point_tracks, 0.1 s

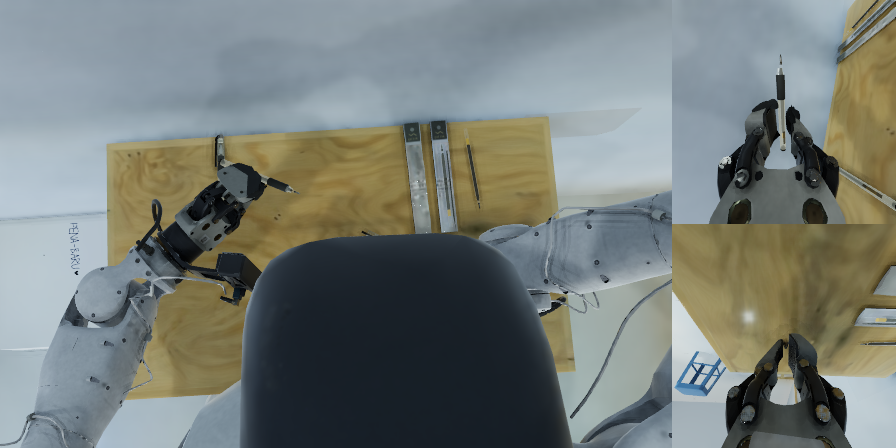R 214 95 1232, 0 16 99, -13 -98 16, 7. L -111 -59 1130, 75 -66 5, 28 38 88, 10. Camera 1259, 0 -15 -99
0: (496.5, 280.7, 1.113)
1: (482.4, 297.4, 1.230)
2: (479.6, 279.4, 1.234)
10: (186.6, 239.5, 1.125)
11: (257.5, 185.2, 1.144)
12: (249.5, 175.8, 1.117)

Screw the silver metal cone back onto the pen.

0: (494.1, 273.8, 1.090)
1: (470.1, 286.8, 1.207)
2: (468.8, 273.0, 1.210)
10: (186.5, 239.5, 1.125)
11: (256.2, 183.7, 1.139)
12: (250.8, 177.4, 1.122)
